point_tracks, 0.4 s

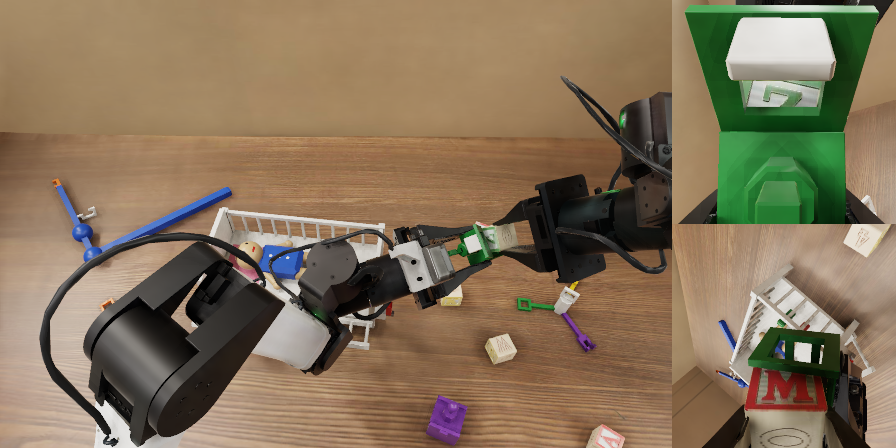R 200 14 567, -48 13 87, 22 98 -2, 29. L 173 31 611, 95 -32 -3, 31 93 -22, 39. Camera 703, -4 -60 -80
0: (606.5, 222.8, 0.463)
1: (502.7, 215.7, 0.568)
2: (512.4, 256.9, 0.567)
10: (382.9, 279.3, 0.615)
11: (482.6, 270.8, 0.605)
12: (465.1, 226.8, 0.618)

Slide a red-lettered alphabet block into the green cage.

0: (606.5, 220.0, 0.466)
1: (504.2, 219.0, 0.570)
2: (511.7, 250.7, 0.569)
10: (381.9, 279.2, 0.614)
11: (479.8, 266.4, 0.606)
12: (465.9, 231.1, 0.616)
